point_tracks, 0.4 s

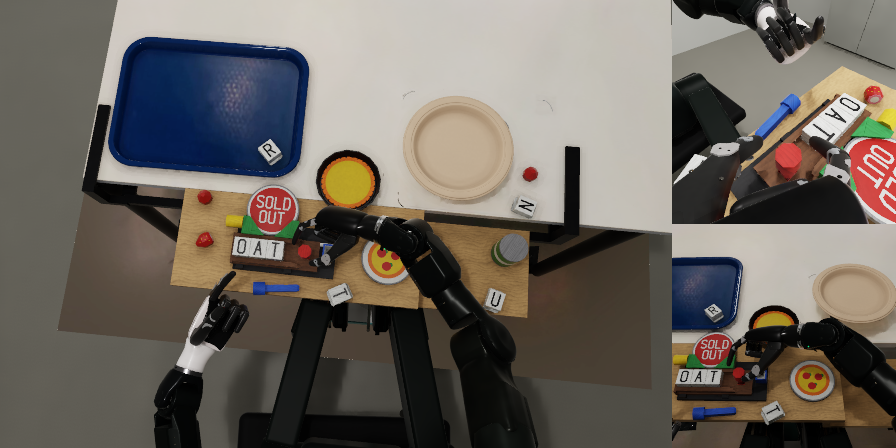R -62 55 1169, -67 65 37, -64 -75 17, 43, tips 0 93 184, 1 150 181, -8 100 123, -30 101 120, -51 110 120. L -198 125 1067, 36 -63 -69, 14 -69 71, 73, tips 13 90 188, 11 176 183, 14 106 127, 37 110 123, 59 116 121. Camera 1233, 0 -22 -98
0: (345.8, 212.2, 1.125)
1: (314.6, 264.5, 1.164)
2: (294.4, 240.0, 1.174)
3: (0.000, 0.093, 0.184)
4: (0.001, 0.150, 0.181)
5: (-0.008, 0.100, 0.123)
6: (-0.030, 0.101, 0.120)
7: (-0.051, 0.110, 0.120)
10: (211.4, 328.1, 1.150)
11: (232.4, 274.3, 1.100)
12: (218.2, 314.5, 1.035)
13: (0.013, 0.090, 0.188)
14: (0.011, 0.176, 0.183)
15: (0.014, 0.106, 0.127)
16: (0.037, 0.110, 0.123)
17: (0.059, 0.116, 0.121)

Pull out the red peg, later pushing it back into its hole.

0: (347.3, 212.9, 1.136)
1: (316.4, 264.7, 1.175)
2: (296.4, 240.1, 1.186)
